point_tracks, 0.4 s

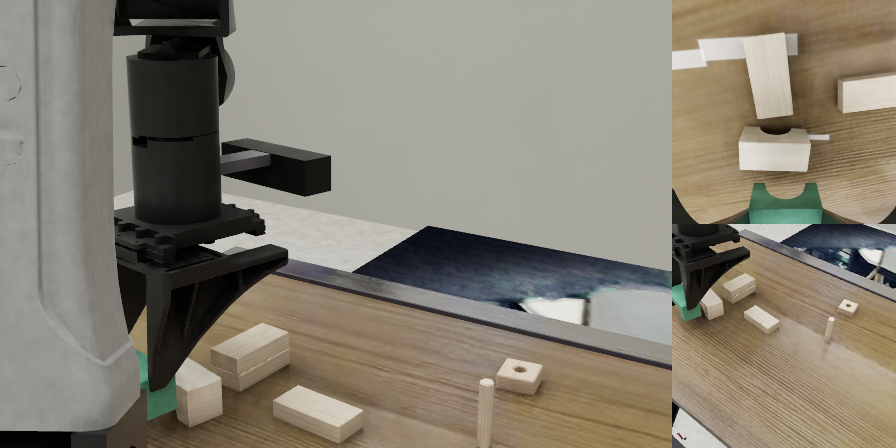R -135 87 616, 0 96 28, 71 20 -68, 55. Camera 337, 0 -95 -32
0: (118.6, 179.0, 0.583)
1: (98.6, 341.1, 0.641)
2: (163.1, 374.8, 0.590)

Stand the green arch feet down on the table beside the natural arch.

0: (113.3, 191.0, 0.581)
1: (101.0, 351.2, 0.640)
2: (153.7, 383.1, 0.595)
